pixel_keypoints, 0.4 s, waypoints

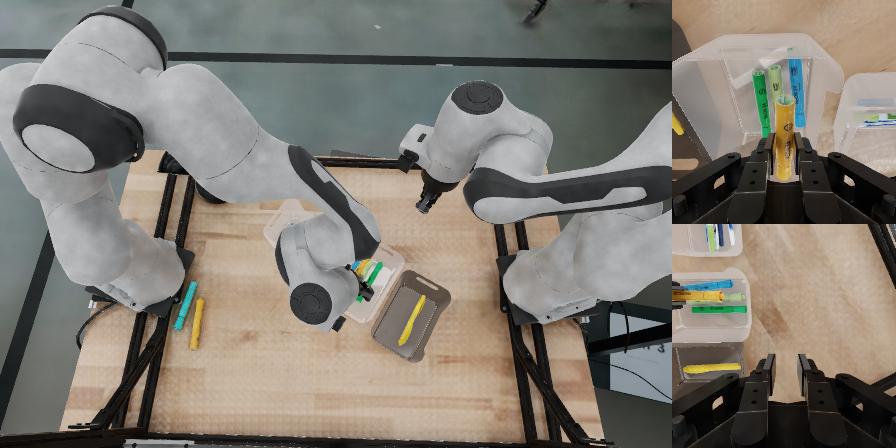R 198 -46 899, -2 42 91, 54 -76 37, 21. L 42 124 975, 25 -1 97, -84 -50 21, 16. Camera 1043, 2 -42 -91

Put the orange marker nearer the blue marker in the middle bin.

R605423500586480499596456501 L510605553513585548529601546
